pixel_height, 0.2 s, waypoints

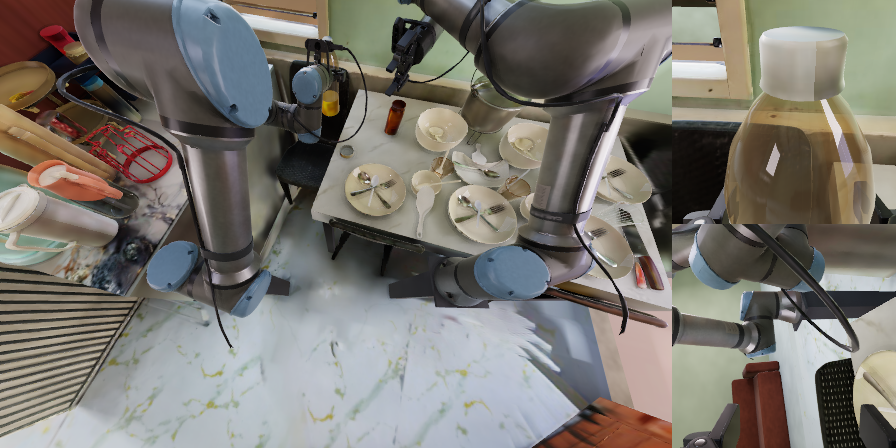R 155 366 612, -62 31 -72, 20 95 23, 79. L -30 440 809, 18 36 91, 98 0 -20, 76. Camera 648, -1 92 38, 100 1 0

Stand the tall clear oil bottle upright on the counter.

R386086278495499504501 L325070216501499500489
